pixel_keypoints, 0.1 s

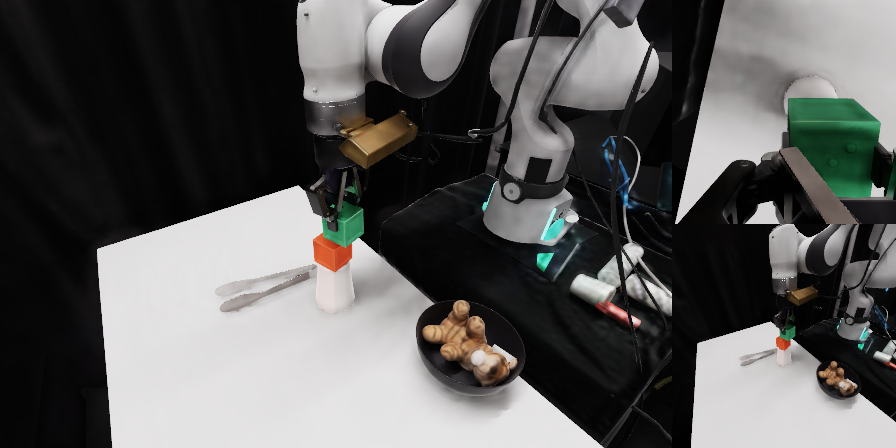R 12 -10 617, 6 82 57, -65 46 -61, 48. Camera 556, -3 -82 -57

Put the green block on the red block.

R494402509501488490491498530
